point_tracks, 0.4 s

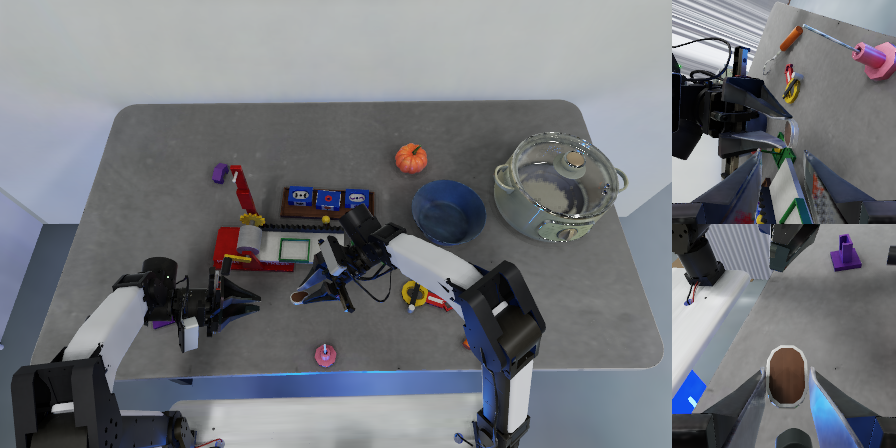R -63 142 834, -80 55 23, -32 -72 61, 25. L -158 152 788, 96 5 29, -22 78 59, 25. Camera 914, 0 -47 -88
0: (353.3, 262.7, 0.807)
1: (308.4, 303.4, 0.820)
2: (302.1, 284.9, 0.848)
10: (187.5, 303.9, 0.754)
11: (252.6, 311.1, 0.802)
12: (255.0, 295.4, 0.775)

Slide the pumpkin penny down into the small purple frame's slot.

0: (342.4, 259.9, 0.807)
1: (296.5, 300.0, 0.811)
2: (292.7, 292.3, 0.823)
10: (187.5, 303.8, 0.754)
11: (252.7, 310.9, 0.802)
12: (255.0, 295.4, 0.775)
